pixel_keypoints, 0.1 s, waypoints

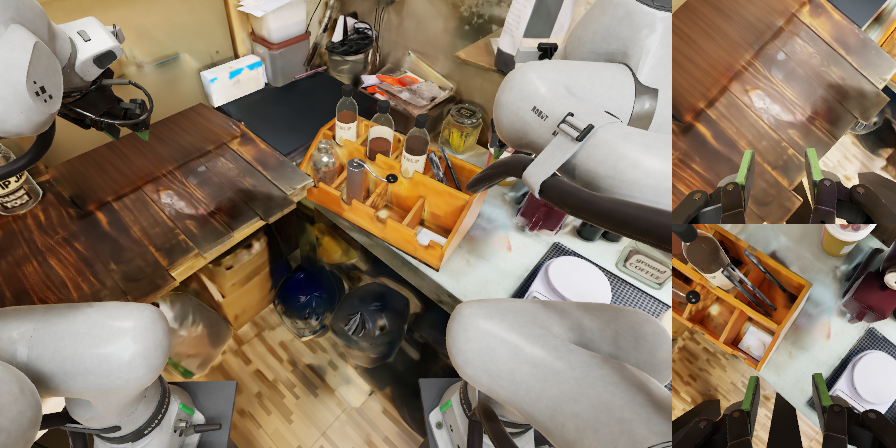R 321 -132 695, 2 27 96, 100 2 -3, 45. L -373 -165 691, 1 23 97, 100 2 -1, 44. Camera 683, 0 -66 -75

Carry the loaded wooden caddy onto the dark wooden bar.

R704339517659391514688394513 L271305531322361525299359526
